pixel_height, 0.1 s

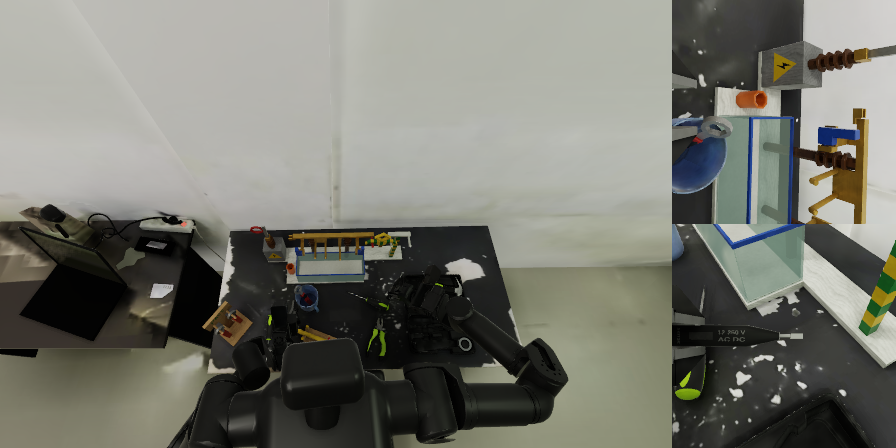R 219 1186 324, -47 82 34, 70 58 -42, 16. L -170 1115 259, -3 61 79, 100 -2 5, 29. Camera 1300, 0 89 47, 100 0 0

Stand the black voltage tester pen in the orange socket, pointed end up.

R386293118517483503484 L299301200505524499501
